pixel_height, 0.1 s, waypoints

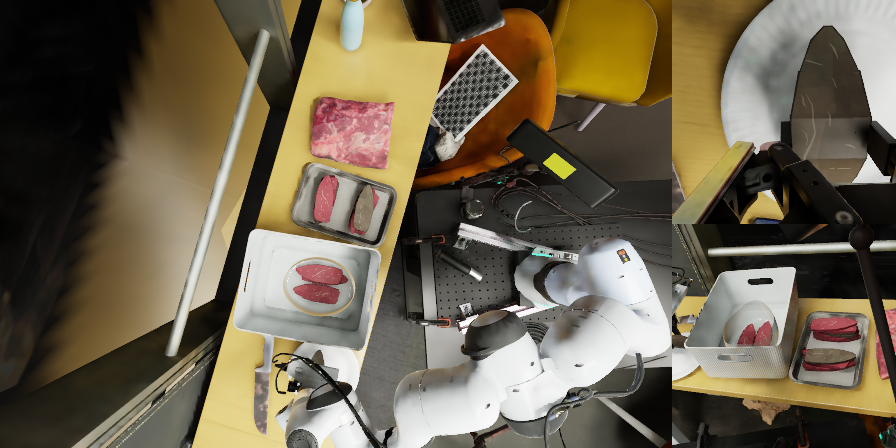R -70 1112 -432, 2 100 3, 98 -1 -18, 56. Camera 1175, 0 100 3, 100 0 0

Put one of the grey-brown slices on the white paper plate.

R313373033497500501478
